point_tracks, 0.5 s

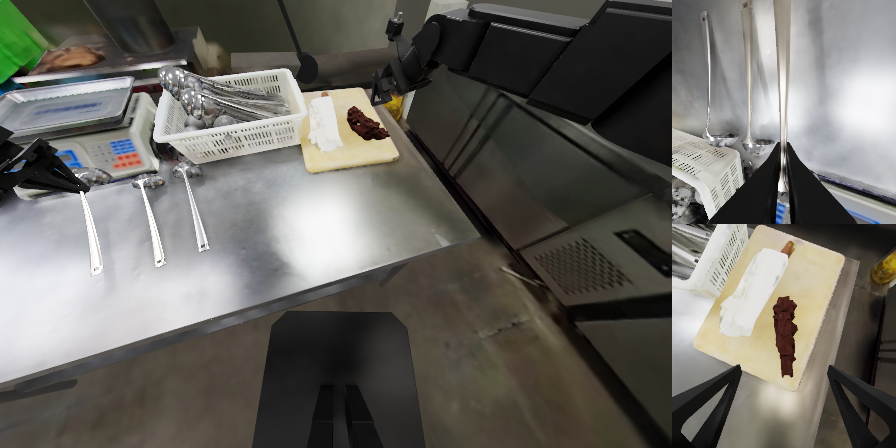R 140 -343 502, -32 1 95, 82 -50 28, 99. L -578 -80 425, 32 45 83, -89 45 9, 7. Base. Camera 437, 1 -50 -86
0: (422.4, 57.7, 0.389)
1: (371.3, 102.6, 0.486)
2: (404.5, 89.1, 0.519)
10: (-20.5, 146.0, 0.325)
11: (75.6, 191.3, 0.426)
12: (84.7, 185.6, 0.424)
base: (0.000, 0.000, 0.000)

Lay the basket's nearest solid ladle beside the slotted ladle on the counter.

0: (422.3, 57.7, 0.389)
1: (371.2, 102.7, 0.486)
2: (404.6, 89.1, 0.519)
10: (-10.8, 154.9, 0.349)
11: (76.4, 197.5, 0.446)
12: (83.2, 193.8, 0.445)
